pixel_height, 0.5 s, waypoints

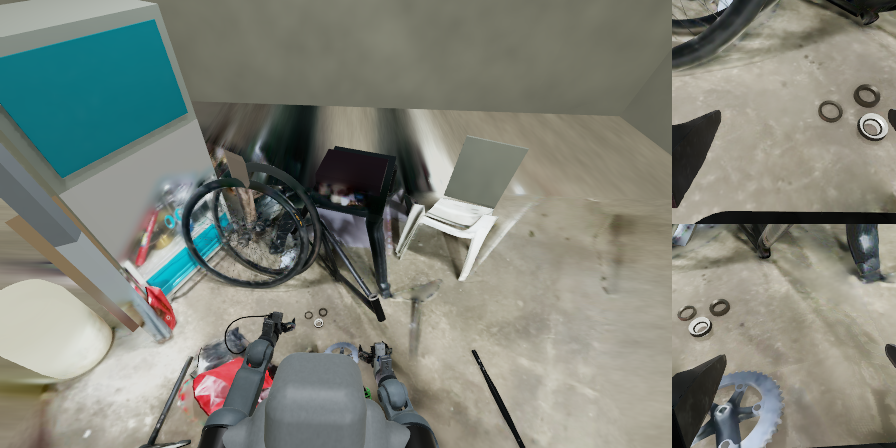R 189 1308 502, -12 57 82, 99 3 13, 101. L -210 1320 630, 16 59 79, 98 0 -19, 101. Camera 1555, 2 73 68, 100 -3 0

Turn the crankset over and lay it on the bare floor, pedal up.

R370345243492469498500
